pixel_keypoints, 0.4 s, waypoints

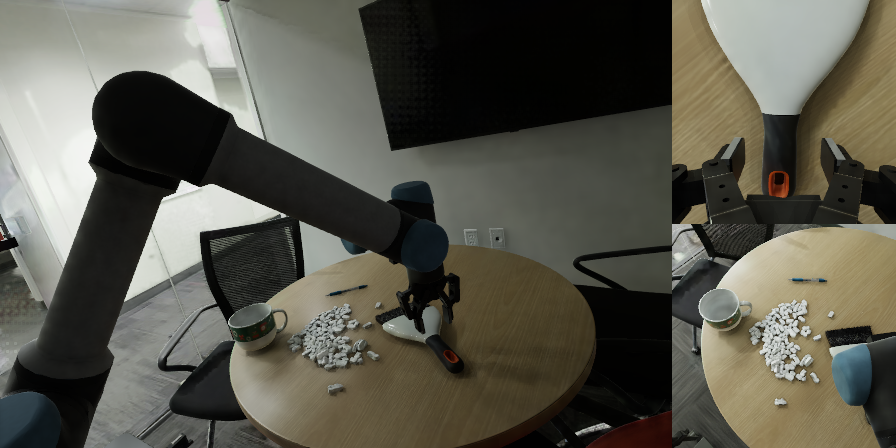R 210 208 783, 22 94 26, 94 -28 21, 56. Camera 529, -23 -94 -27

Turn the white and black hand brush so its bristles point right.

R592602516584685516617666515
